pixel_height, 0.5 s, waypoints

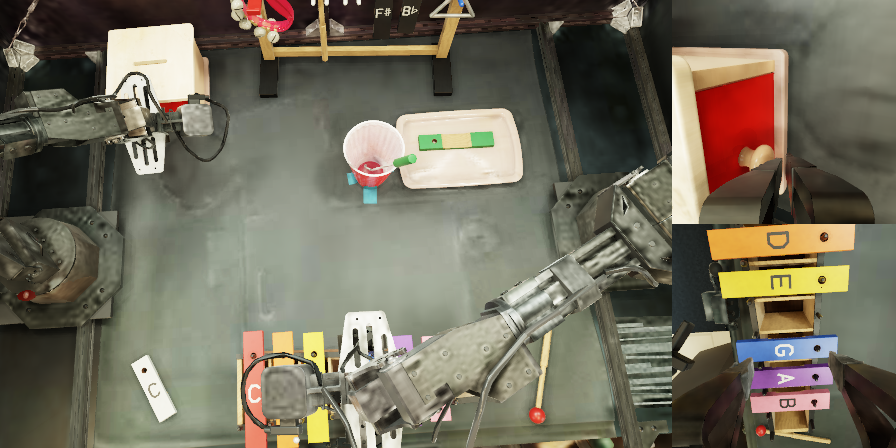R 16 629 -15, -18 98 -2, -7 0 100, 59. L -322 798 412, -4 91 42, 10 42 -90, 2. Camera 854, -1 96 28, 100 1 0

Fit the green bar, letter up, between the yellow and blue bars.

R381339224500500500501 L155138076500498500501
